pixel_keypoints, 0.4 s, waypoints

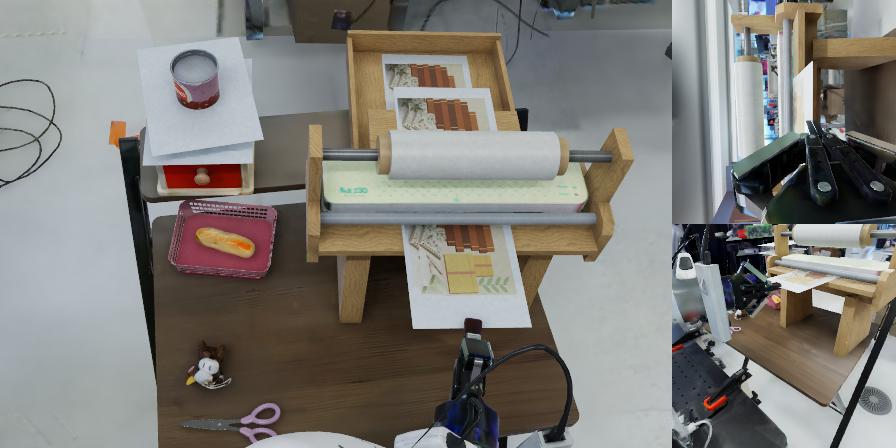R 172 133 946, 17 -78 61, -5 61 79, 1. Camera 1093, 6 -54 -84

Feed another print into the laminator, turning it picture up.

R629757519636625519634635515
